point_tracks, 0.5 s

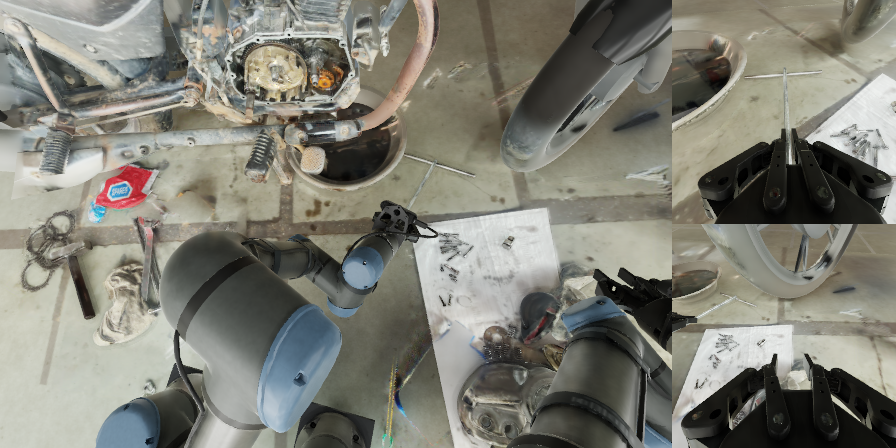R 556 103 654, 5 -43 90, 99 -8 -9, 41. L 188 -20 892, 45 -37 81, 85 45 -27, 10. Camera 918, -10 -29 -95
0: (662.6, 316.0, 0.546)
1: (595.2, 276.1, 0.656)
2: (627.6, 274.2, 0.651)
10: (390.2, 234.0, 0.795)
11: (409.0, 219.3, 0.888)
12: (399.1, 214.4, 0.896)

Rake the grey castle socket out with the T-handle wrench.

0: (662.8, 316.0, 0.545)
1: (595.3, 276.1, 0.656)
2: (627.9, 274.2, 0.651)
10: (367.9, 258.3, 0.698)
11: (382.9, 248.0, 0.807)
12: (375.2, 245.3, 0.813)
